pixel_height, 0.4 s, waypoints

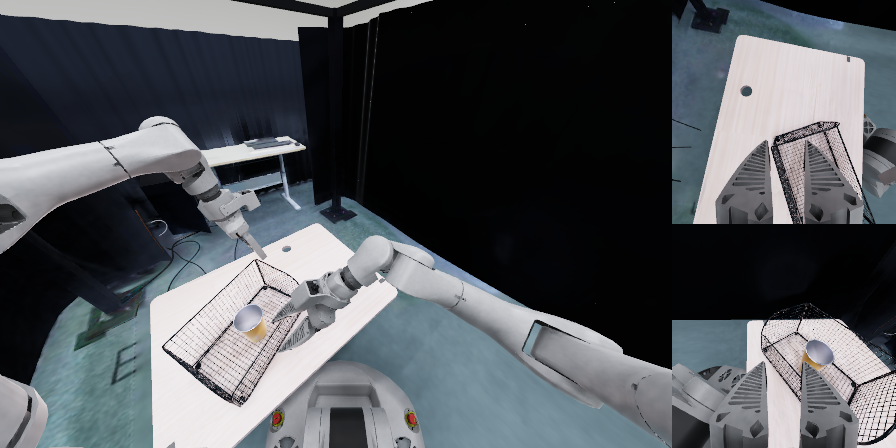R -146 524 207, -72 66 -21, -41 -16 90, 63. L -274 478 455, 22 97 9, 72 -10 -68, 63. Base. Camera 694, 0 62 79, 100 0 0

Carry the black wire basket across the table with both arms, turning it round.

R266341145504451481493 L246257211479482523493 B500500500
